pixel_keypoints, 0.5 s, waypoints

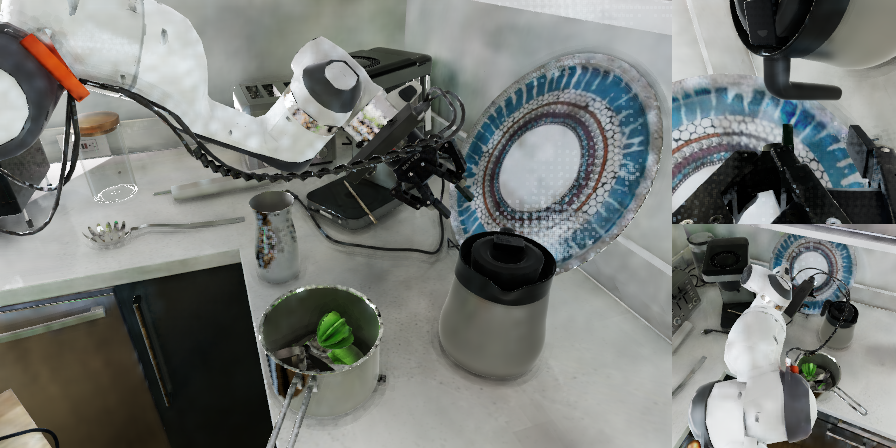R 200 -34 743, 71 70 8, -61 56 56, 45. Camera 550, -2 -85 -53

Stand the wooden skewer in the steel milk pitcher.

R550406521583469628554484594
